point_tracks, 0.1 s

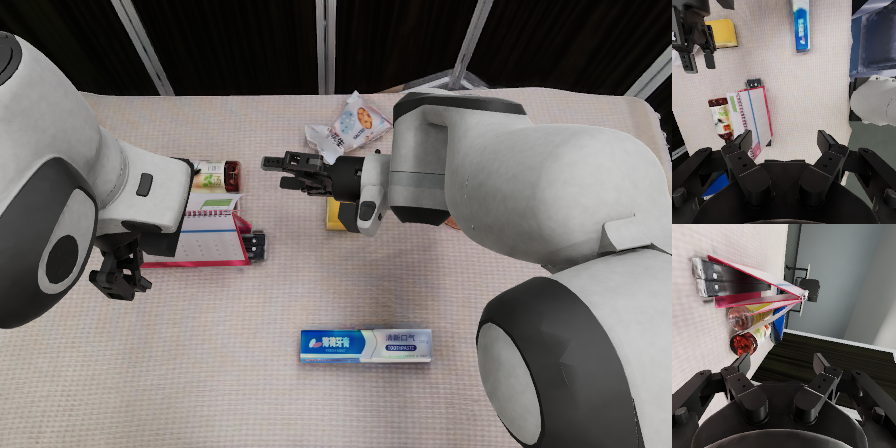R -102 -85 792, -96 -10 24, -21 -25 -94, 85. L -224 29 571, -2 37 93, -11 92 -37, 85. Camera 853, 1 -36 -93
0: (344.4, 178.9, 0.762)
1: (285.3, 183.9, 0.841)
2: (264.4, 161.9, 0.742)
10: (110.1, 208.7, 0.460)
11: (140.5, 290.1, 0.552)
12: (162.2, 208.8, 0.591)

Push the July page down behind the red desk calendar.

0: (345.7, 179.6, 0.758)
1: (285.9, 185.5, 0.836)
2: (265.1, 163.1, 0.737)
